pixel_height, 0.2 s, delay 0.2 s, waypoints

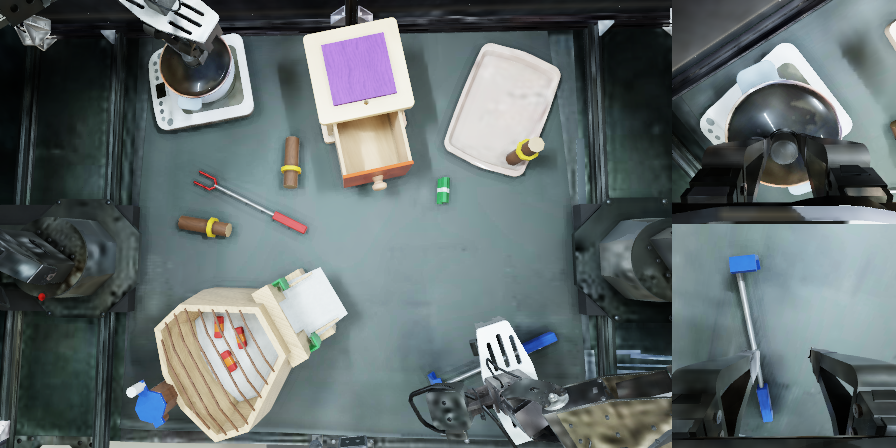R 207 620 -150, -5 100 3, -29 -4 96, 41. L -247 584 325, 2 100 0, 87 -1 -50, 24. Camera 702, -3 100 9, 100 3 0

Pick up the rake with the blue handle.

R489369072499491495501 L191053114500500502476
